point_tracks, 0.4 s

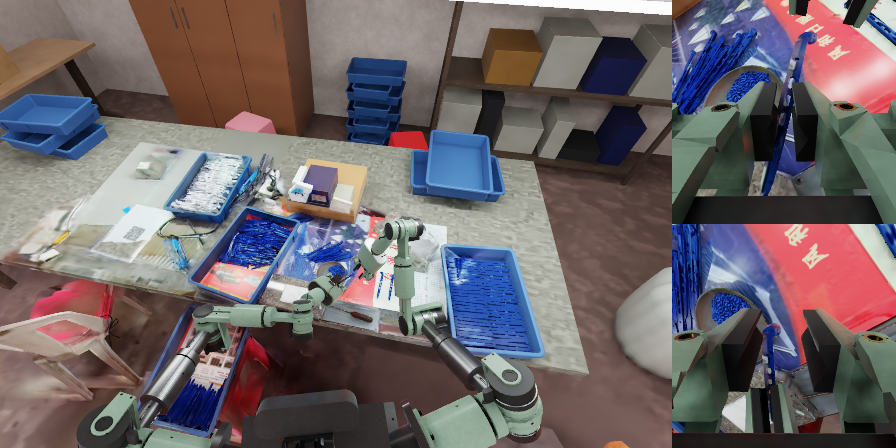R 87 182 1268, -23 49 84, 53 79 -31, 26. L 13 213 1254, 33 -4 94, 74 64 -23, 10. Camera 1181, -3 -65 -76
0: (369.1, 259.6, 1.166)
1: (355.9, 267.2, 1.275)
2: (362.7, 277.4, 1.260)
10: (328.3, 288.4, 1.141)
11: (342.5, 283.8, 1.251)
12: (336.7, 278.4, 1.258)

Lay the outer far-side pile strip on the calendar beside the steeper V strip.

0: (368.4, 259.9, 1.166)
1: (355.2, 267.5, 1.275)
2: (362.2, 277.8, 1.260)
10: (339.3, 285.5, 1.153)
11: (351.3, 279.7, 1.264)
12: (347.3, 276.1, 1.268)
